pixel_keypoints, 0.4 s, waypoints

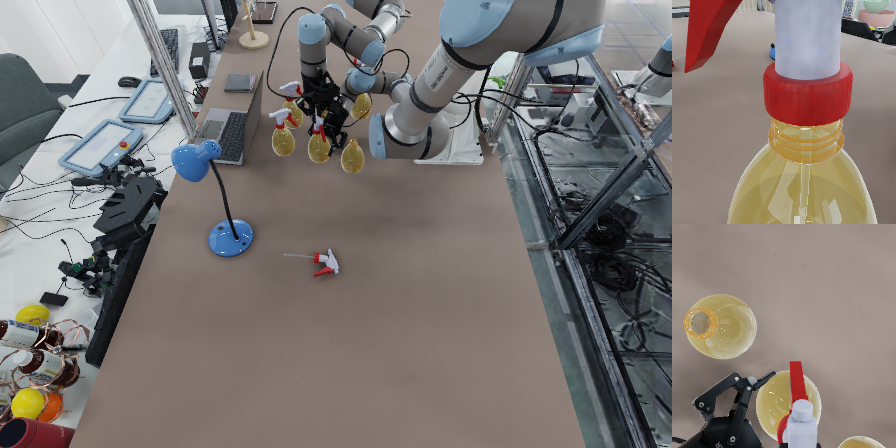R -66 -357 1257, 0 58 81, -90 36 -26, 17. L -63 -270 1390, -45 89 3, -84 -44 32, 83. Camera 1009, -1 -58 -82

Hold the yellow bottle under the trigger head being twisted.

R479296501484341499478344503 L498349500474387497492398502
